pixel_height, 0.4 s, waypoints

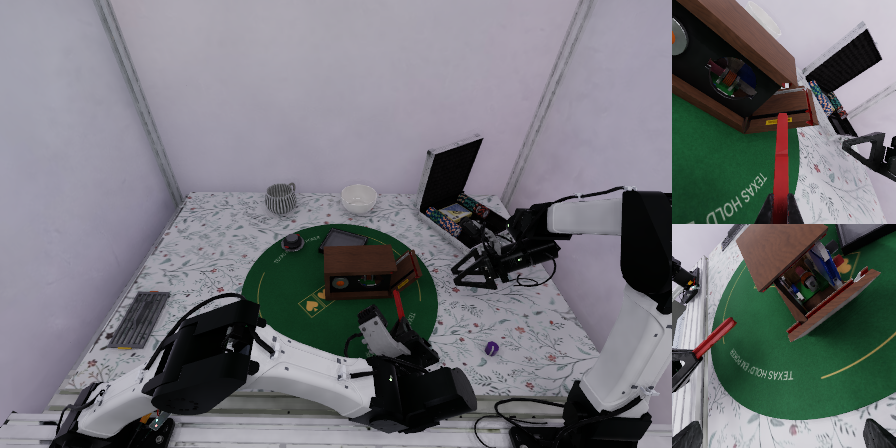R 271 546 465, -88 48 -1, 29 55 78, 95. L 132 561 352, 14 18 97, 72 -70 2, 7. Camera 655, 0 65 76, 100 0 0

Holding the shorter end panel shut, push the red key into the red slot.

R441276078538482520500 L404323098500500499493
